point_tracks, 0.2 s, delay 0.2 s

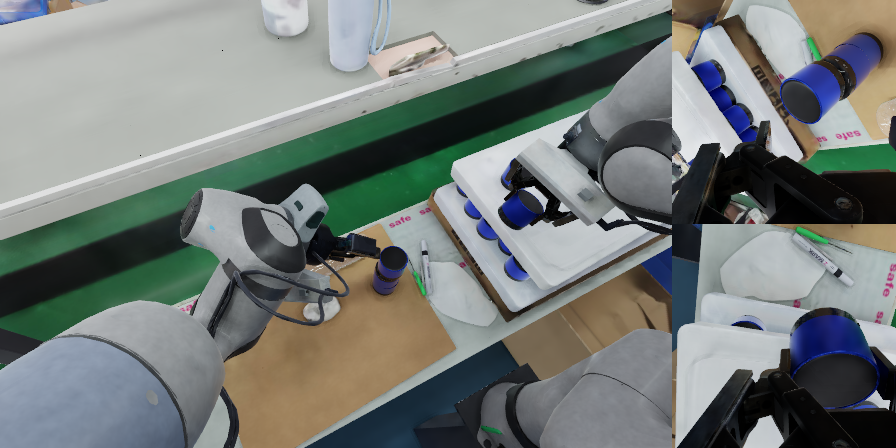R 347 -29 669, -15 46 87, -60 -74 29, 60. L 49 62 702, 69 22 69, -72 13 68, 88. Camera 852, 0 -50 -87
0: (568.3, 170.2, 0.564)
1: (538.8, 224.4, 0.658)
2: (506.5, 193.2, 0.681)
10: (316.4, 244.4, 0.619)
11: (340.7, 257.5, 0.738)
12: (383.3, 253.6, 0.665)

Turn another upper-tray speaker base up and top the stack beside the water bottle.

0: (531.2, 162.8, 0.561)
1: (492.8, 213.9, 0.652)
2: (479.8, 196.9, 0.667)
10: (291.3, 254.3, 0.616)
11: (333.3, 264.8, 0.722)
12: (365.9, 253.1, 0.637)
